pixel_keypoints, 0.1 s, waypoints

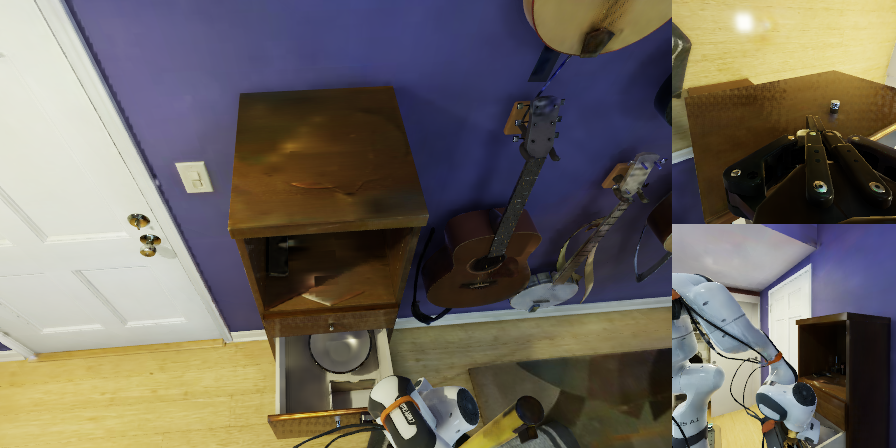R 72 498 1062, -54 42 73, -84 -26 -47, 0. Camera 1204, 0 -61 -79

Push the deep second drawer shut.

R557751530531755532523754529
